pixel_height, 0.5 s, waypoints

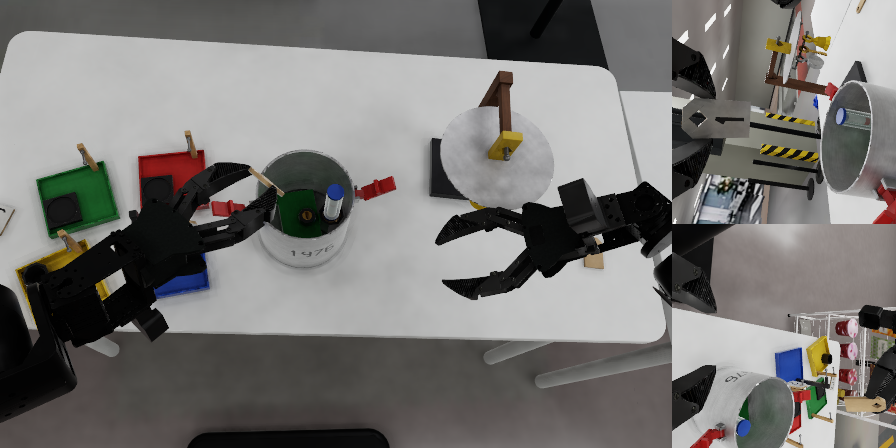R 211 721 229, -82 56 -8, -10 0 99, 51. L -44 642 303, 68 25 69, -73 14 67, 35. Camera 962, 8 93 36, 100 -8 0

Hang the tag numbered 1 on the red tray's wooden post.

R506259181496565489501 L191134217467459507465
